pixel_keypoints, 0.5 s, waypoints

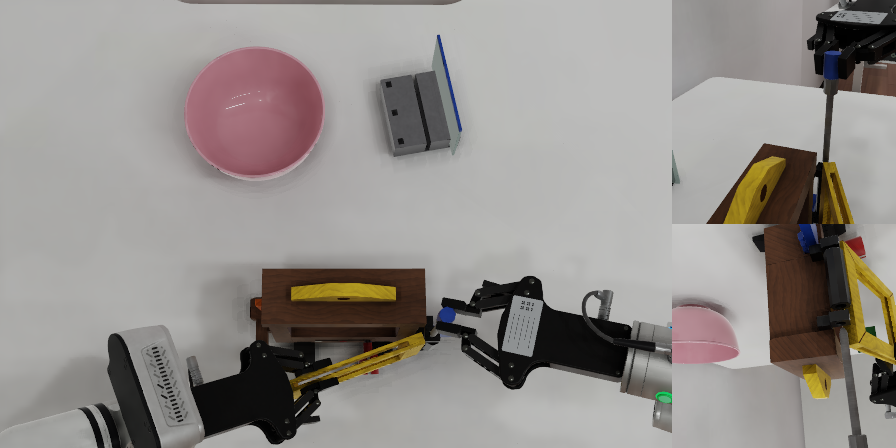R 97 78 736, -93 -17 31, -26 93 -26, 13. L -14 139 815, 81 -16 56, 34 91 -24, 11. Camera 950, 0 -27 -96

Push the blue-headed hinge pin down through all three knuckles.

R764687498618622498612658502 L365776502486738503479707499
